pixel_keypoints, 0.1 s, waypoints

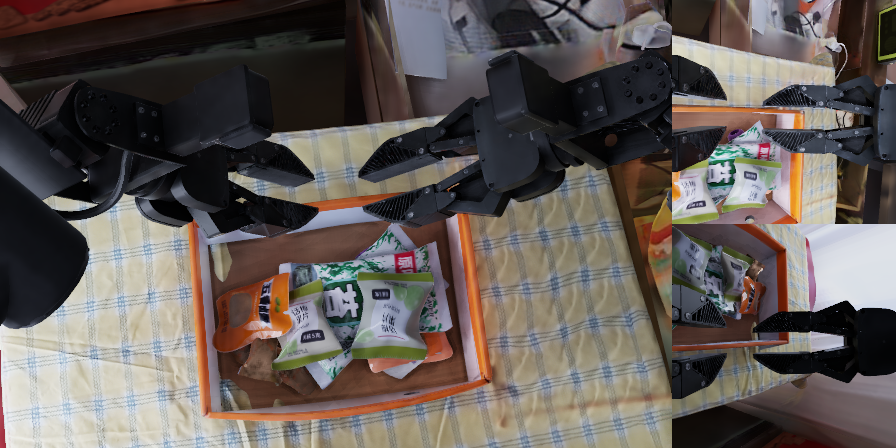R 36 -34 838, -81 26 52, -12 -95 28, 27. L -33 -24 835, 64 14 76, 13 95 -29, 27. Camera 915, 0 -27 -96

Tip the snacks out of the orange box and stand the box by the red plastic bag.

R657391523538485523532418521 L369429525472499524465431522
